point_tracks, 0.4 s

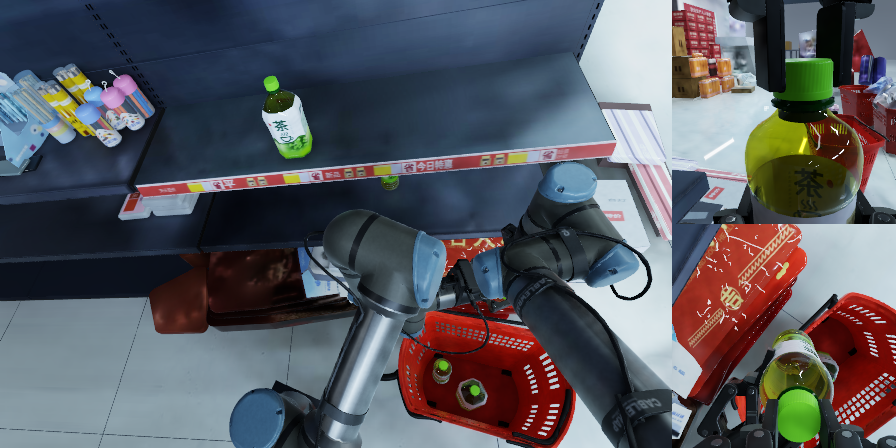R 427 92 846, 19 52 83, 53 66 -53, 29. L 453 135 918, 98 -19 3, 18 82 -55, 58. Camera 674, -19 -52 -83
0: (534.5, 238.8, 0.746)
1: (512.7, 256.4, 0.859)
2: (529.7, 271.8, 0.833)
10: (470.5, 287.1, 0.914)
11: (524.1, 292.1, 0.896)
12: (510.2, 264.1, 0.939)

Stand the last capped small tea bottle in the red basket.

0: (534.5, 238.9, 0.746)
1: (517.7, 260.9, 0.852)
2: (524.6, 267.2, 0.841)
10: (470.5, 287.2, 0.914)
11: (526.9, 297.7, 0.888)
12: (507.7, 259.1, 0.947)
